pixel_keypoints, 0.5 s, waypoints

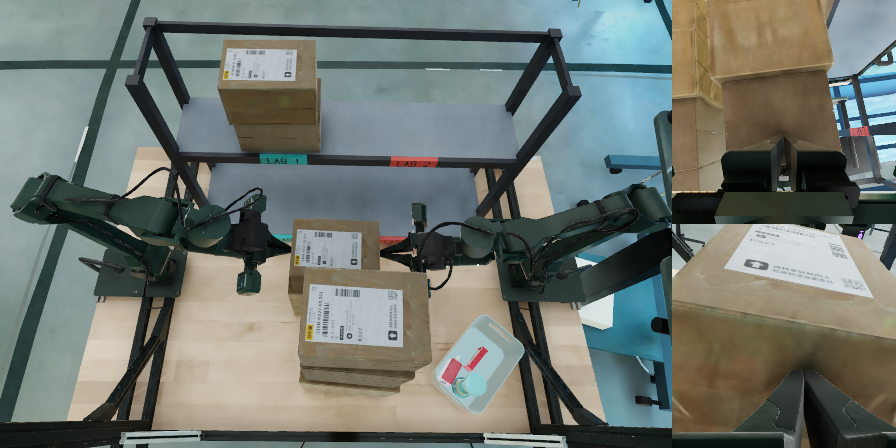R 94 59 815, -97 5 23, 1 -97 24, 0. L -97 51 807, 86 16 49, 1 -95 30, 0. Camera 1028, 3 -43 -90

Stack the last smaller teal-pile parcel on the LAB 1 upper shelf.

R606487421539497412539481413 L371470419439475416438491415
